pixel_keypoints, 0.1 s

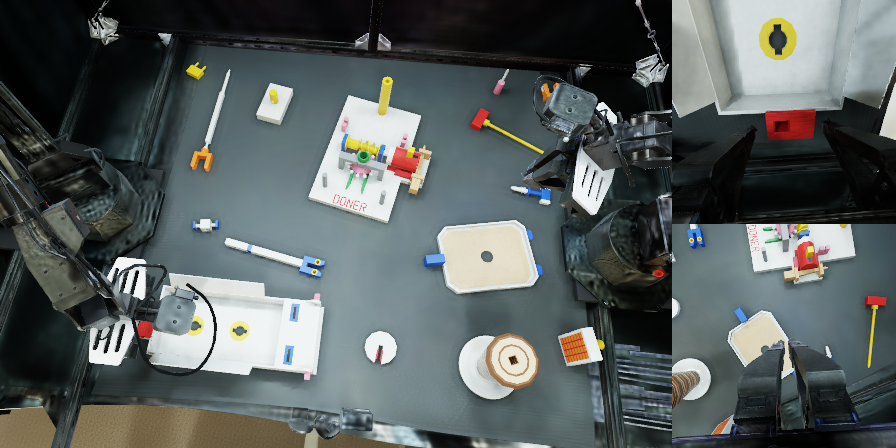R 279 -67 668, -50 11 86, 42 -84 35, 3. L -319 159 753, -1 37 93, -10 92 -37, 66. Camera 802, 1 -38 -93

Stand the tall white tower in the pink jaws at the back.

R775402500689438501694423499 L275624513300689510314607512
